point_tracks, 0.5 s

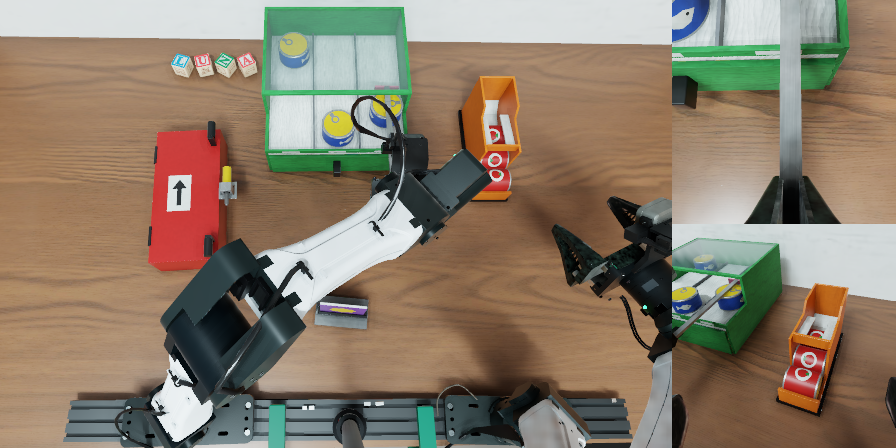R 343 -7 591, -42 -74 53, 90 -41 15, 94. L 98 -61 732, -6 -30 95, 100 0 6, 10. Camera 785, 3 -32 -95
0: (660.9, 291.4, 0.528)
1: (554.1, 236.4, 0.582)
2: (622.0, 202.4, 0.600)
10: (410.1, 206.9, 0.617)
11: (403.0, 188.0, 0.733)
12: (385.6, 188.0, 0.731)

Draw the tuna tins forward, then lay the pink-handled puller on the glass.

0: (661.0, 291.3, 0.527)
1: (554.3, 236.2, 0.582)
2: (622.1, 202.4, 0.600)
10: (410.7, 232.0, 0.603)
11: (400.2, 208.5, 0.717)
12: (388.2, 208.9, 0.716)
